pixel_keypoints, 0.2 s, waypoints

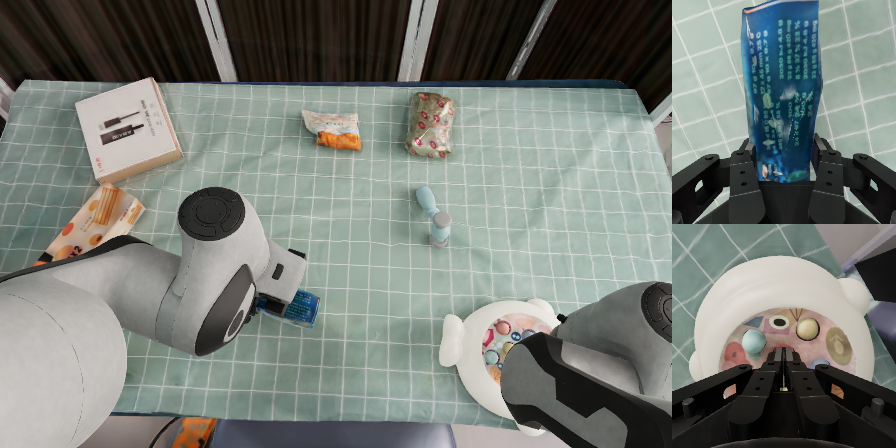R 333 219 769, -1 40 92, -63 71 -31, 1. L -131 118 800, 0 40 92, -34 86 -37, 42. Camera 865, 0 -40 -91

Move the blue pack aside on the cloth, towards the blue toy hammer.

R740684500707696499703708501 L415552487424597498430580479
